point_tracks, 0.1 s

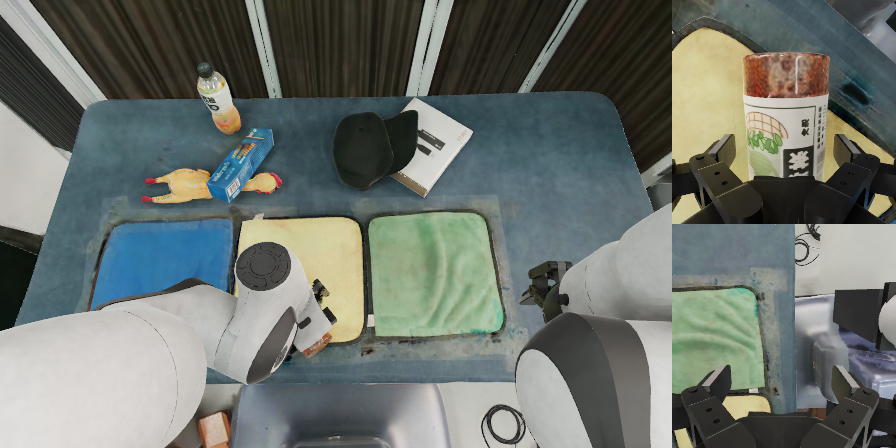R 257 145 511, 1 45 90, -4 89 -44, 85. L -75 187 791, 5 41 91, -79 58 -22, 85. Camera 832, -3 -40 -91
0: (585.4, 314.0, 0.404)
1: (527.2, 296.8, 0.535)
2: (541.9, 379.7, 0.488)
10: (289.4, 303.6, 0.682)
11: (277.2, 334.2, 0.779)
12: (319.5, 301.2, 0.802)

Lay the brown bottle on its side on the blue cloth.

10: (289.4, 304.5, 0.691)
11: (276.9, 334.7, 0.788)
12: (318.3, 301.6, 0.813)
